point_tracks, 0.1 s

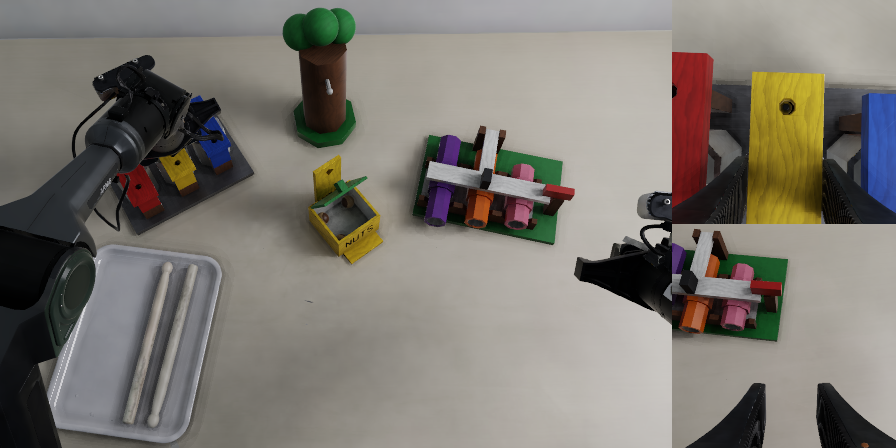R 331 36 684, 7 -24 97, 99 11 -4, 27. L -247 -119 893, -22 7 97, 85 -48 22, 38. Camera 856, 0 -41 -91
0: (687.8, 294.6, 0.568)
1: (613.8, 253.9, 0.685)
2: (656.5, 258.7, 0.683)
10: (160.0, 123.0, 0.776)
11: (183.1, 133.0, 0.900)
12: (146.6, 150.9, 0.887)

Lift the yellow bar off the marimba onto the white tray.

0: (687.7, 294.6, 0.568)
1: (613.6, 254.0, 0.685)
2: (656.7, 258.8, 0.683)
10: (158.5, 120.4, 0.770)
11: (179.4, 132.2, 0.892)
12: (148.0, 147.6, 0.881)
